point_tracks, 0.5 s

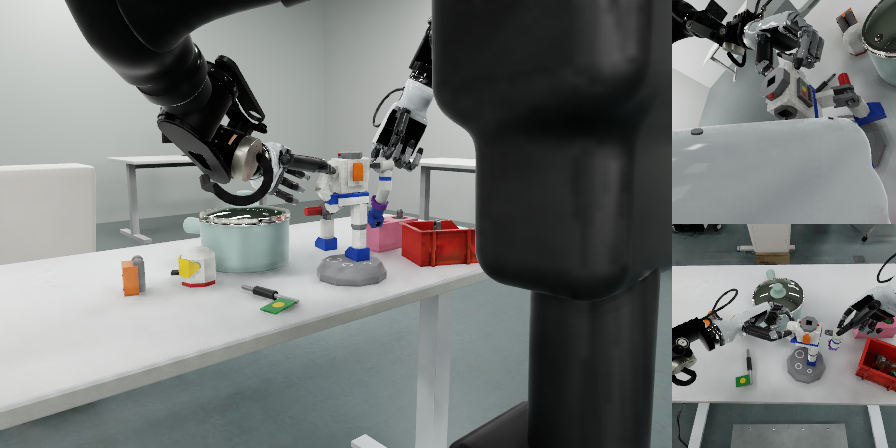R 82 -105 913, -57 51 -64, -36 54 76, 26, tips -67 134 179, -67 174 195, -65 125 142, -84 131 131, -103 137 119. L -13 -90 862, 88 -10 46, -47 -15 87, 26, tips 38 113 195, 42 173 210, 45 124 155, 66 127 146, 87 134 139. Camera 254, 0 -98 -18
0: (416.4, 135.2, 0.990)
1: (389.2, 154.8, 0.896)
2: (378.0, 171.4, 0.930)
3: (-0.067, 0.134, 0.179)
4: (-0.067, 0.174, 0.195)
5: (-0.065, 0.125, 0.142)
6: (-0.084, 0.131, 0.131)
7: (-0.103, 0.137, 0.119)
10: (258.3, 173.4, 0.807)
11: (321.8, 168.5, 0.882)
12: (334.5, 170.1, 0.842)
13: (0.038, 0.113, 0.195)
14: (0.042, 0.173, 0.210)
15: (0.045, 0.124, 0.155)
16: (0.066, 0.127, 0.146)
17: (0.087, 0.134, 0.139)

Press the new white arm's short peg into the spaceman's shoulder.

0: (410.5, 135.0, 0.983)
1: (379.3, 160.3, 0.900)
2: (374.6, 167.7, 0.915)
10: (258.0, 172.3, 0.807)
11: (324.9, 167.7, 0.871)
12: (330.6, 168.4, 0.854)
14: (0.042, 0.172, 0.209)
